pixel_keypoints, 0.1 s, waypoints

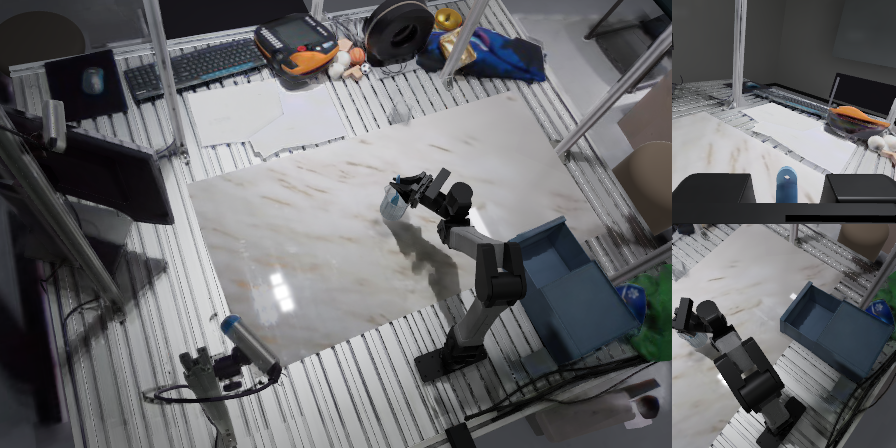R 164 -115 1469, -82 -54 18, 57 -77 29, 12. Camera 1399, 14 -43 -89

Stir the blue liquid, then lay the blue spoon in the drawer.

R598481497561447495565439492
